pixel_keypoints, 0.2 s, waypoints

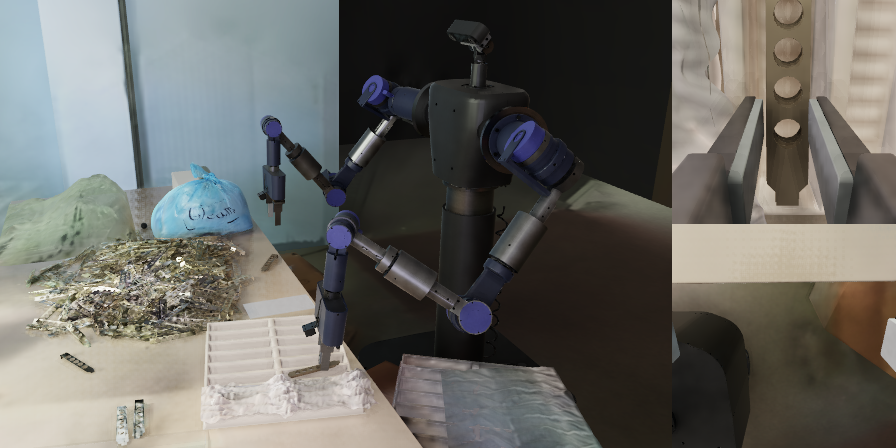R -213 -23 2343, -2 95 32, -33 -31 89, 89. L -28 314 1545, -12 94 33, -17 -35 92, 19. Camera 879, 0 -94 -34

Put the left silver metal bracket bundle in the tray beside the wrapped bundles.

R438440500443497500435483500 L494639502488706496488713507
